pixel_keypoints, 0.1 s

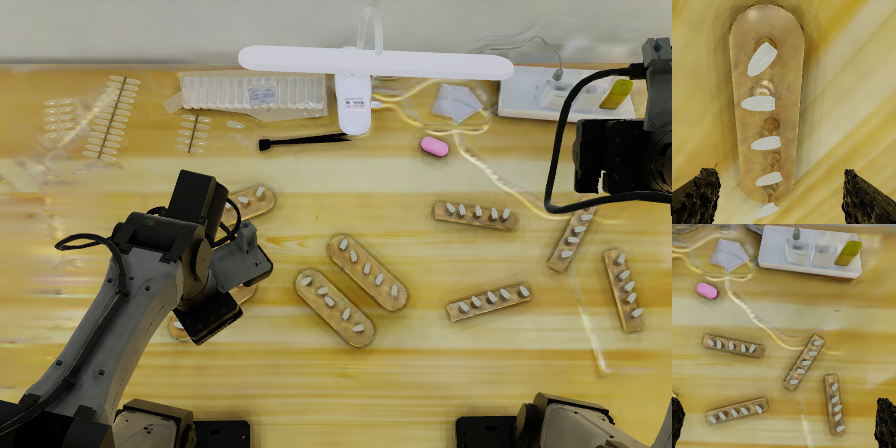R 289 -73 713, -1 -18 98, 100 -2 0, 94. L -169 106 924, 0 34 94, 59 76 -28, 61. Camera 967, 0 -30 -96

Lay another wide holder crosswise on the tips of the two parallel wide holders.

R845407500 L349584493386656497350577495
